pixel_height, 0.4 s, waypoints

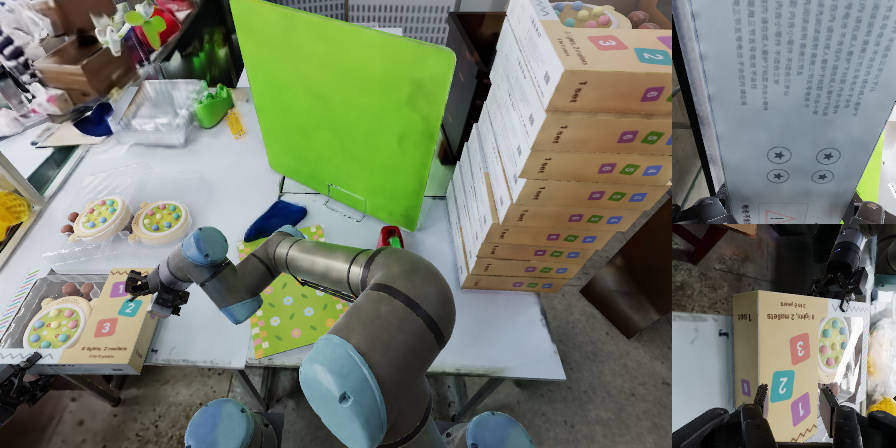R -467 799 422, -71 71 1, -71 -70 3, 46. L -739 943 333, 53 0 85, 0 -100 0, 77. Camera 997, -2 78 63, 100 2 0

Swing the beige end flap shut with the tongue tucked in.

R144299203500500500499 L050362049500500500460
